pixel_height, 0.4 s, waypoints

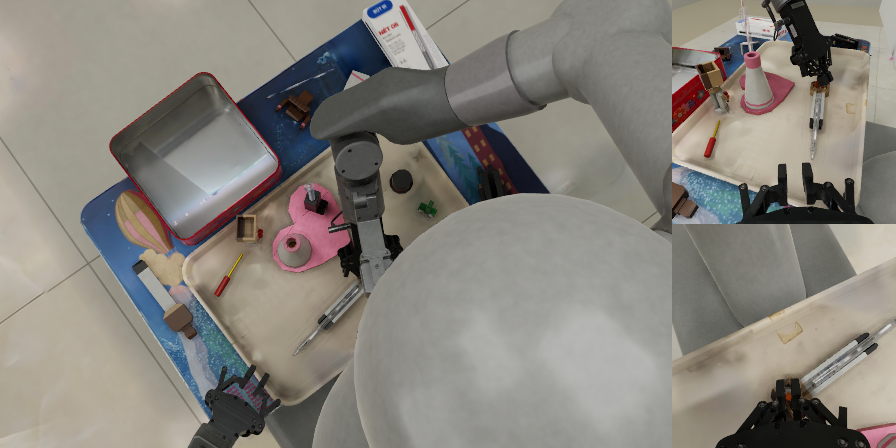R 55 1208 116, 14 80 -58, -97 0 -24, 5. L -111 1177 -29, 48 34 81, 86 0 -51, 15. Camera 1241, 0 99 16, 100 0 0

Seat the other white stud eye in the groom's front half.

R375279033500503500495 L256379064500500500499
